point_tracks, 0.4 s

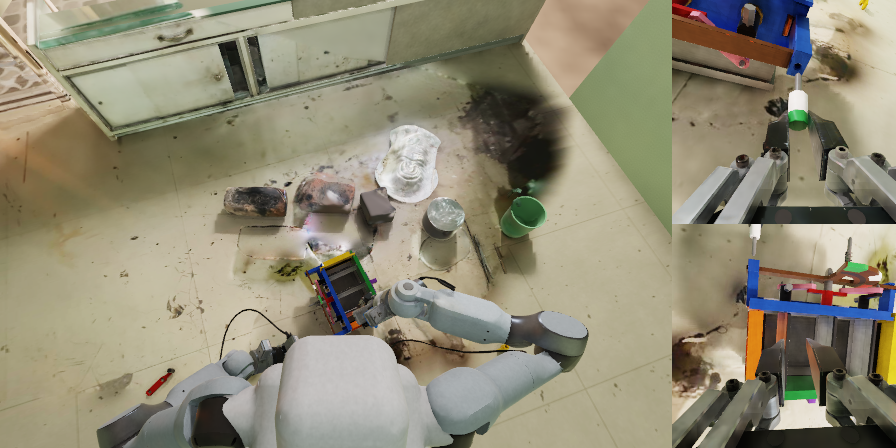R 78 286 1228, -36 30 88, -51 -86 8, 19. L -67 435 1328, 81 -3 58, 46 66 -60, 15. Camera 1509, 2 -41 -91
0: (376.0, 306.6, 1.122)
1: (362.5, 315.4, 1.226)
2: (356.5, 305.1, 1.229)
10: (287.6, 353.3, 1.258)
11: (319.4, 349.6, 1.318)
12: (315.2, 341.2, 1.339)

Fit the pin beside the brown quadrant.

0: (376.1, 306.7, 1.122)
1: (362.6, 315.6, 1.226)
2: (356.5, 305.1, 1.229)
10: (290.4, 351.4, 1.264)
11: (321.6, 346.2, 1.325)
12: (319.2, 341.5, 1.338)
